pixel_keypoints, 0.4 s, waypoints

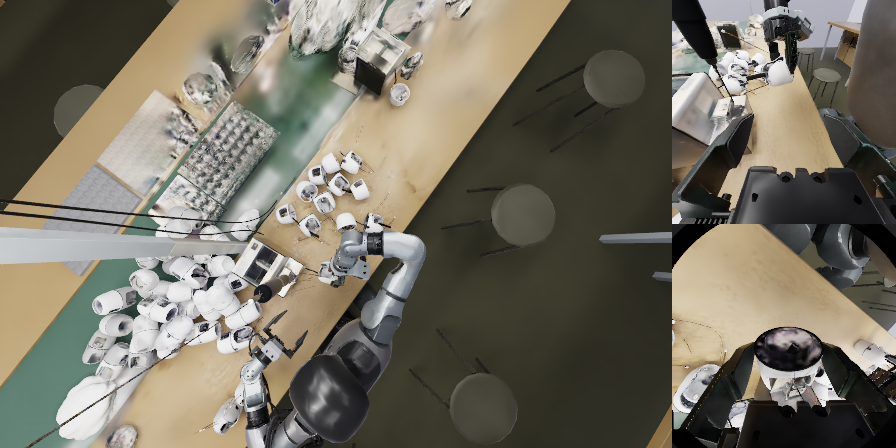R 0 158 865, -15 42 89, -19 88 -45, 69. L -124 300 821, 67 -66 35, 72 69 -7, 81. Camera 997, 0 -8 -100

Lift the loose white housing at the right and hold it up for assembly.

R489599460479596450487616485 L430697499472667499447628499
